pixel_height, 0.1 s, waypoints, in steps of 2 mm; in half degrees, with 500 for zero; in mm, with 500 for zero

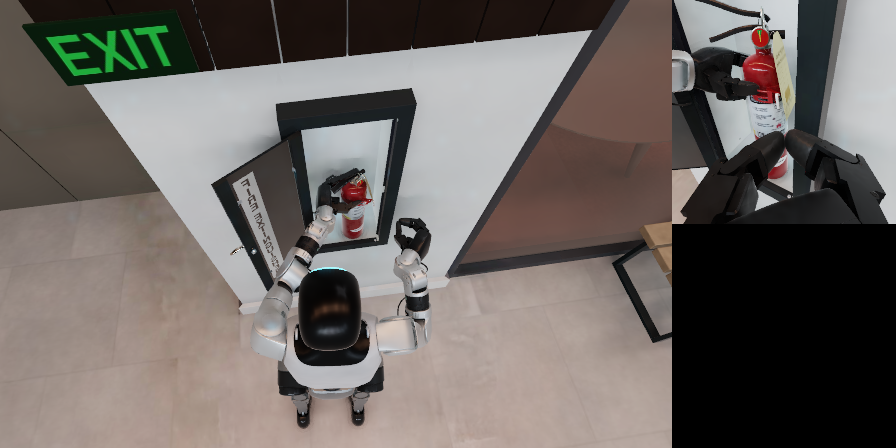R 161 990 547, -57 19 80, 81 1 58, 0, tips -10 85 128, -8 91 124, -48 46 59. L 31 992 664, 90 20 37, -38 -3 93, 72, tips 8 41 127, 11 128 136, 45 45 60. Camera 1946, -2 87 48, 100 2 0

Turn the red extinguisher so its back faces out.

R399224478500500500500t500500500i500500500 L352190477500501500478t500500500
